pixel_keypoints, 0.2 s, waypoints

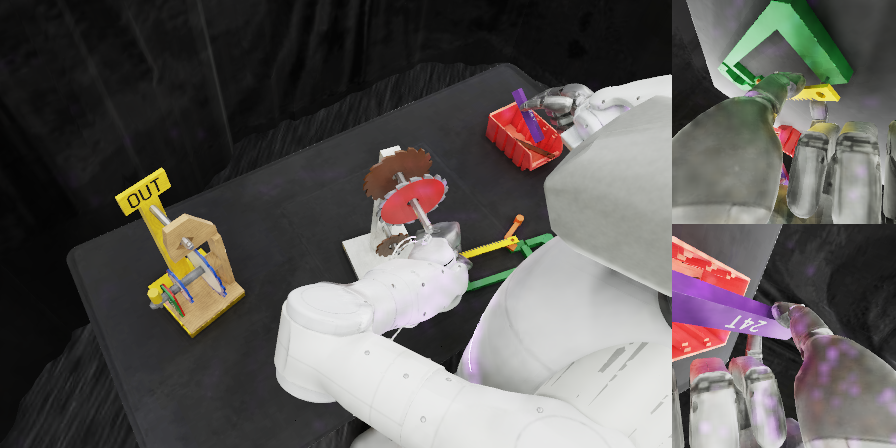R 425 -262 1176, -76 5 65, -61 29 -73, 23, tips -43 -80 197, -43 -112 198, -24 -78 98, -3 -82 92, 18 -87 80. L 259 65 1084, 45 39 81, -32 -77 55, 16, tips -43 80 194, -41 101 193, -25 75 101, -5 78 96, 15 81 86. Camera 960, 1 -56 -83

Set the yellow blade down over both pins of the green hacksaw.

R746309500690325493688326507t500500500i500500500 L609515502623542497627552505r500500500
